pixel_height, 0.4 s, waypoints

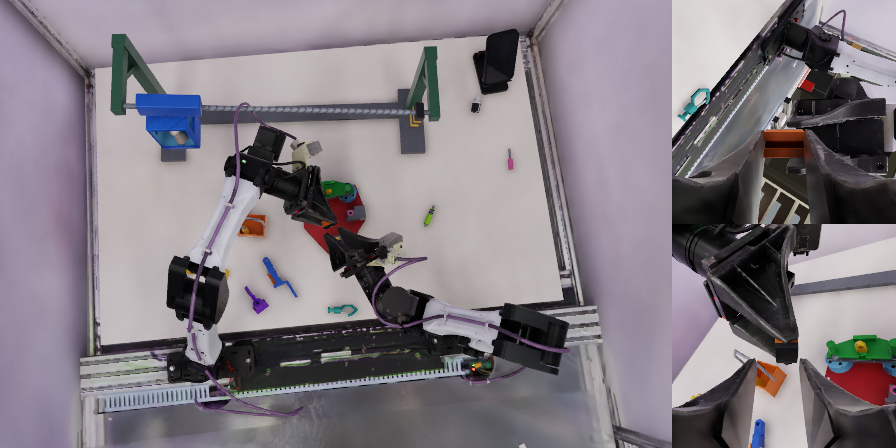R 10 1175 202, -49 -8 87, 74 49 46, 34. L -9 1188 240, 85 49 -21, 51 -86 5, 28. Camera 1391, 1 98 19, 100 -1 0

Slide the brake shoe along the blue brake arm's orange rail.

R333227207498501496501 L328218203501500501472
